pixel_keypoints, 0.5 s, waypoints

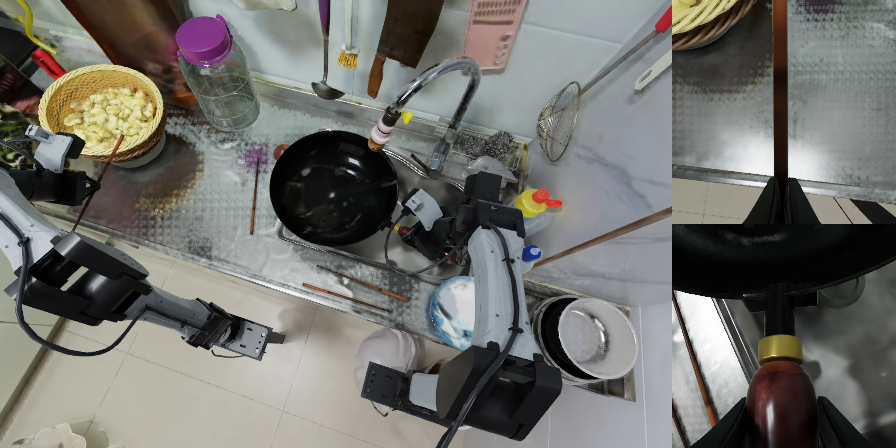R 170 24 707, -45 7 89, 66 -65 39, 33. L -516 -82 659, 9 -13 99, 99 16 -7, 6. Camera 819, 0 -36 -93

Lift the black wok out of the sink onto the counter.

R515512477484520486490510468 L199443500263444500253441500
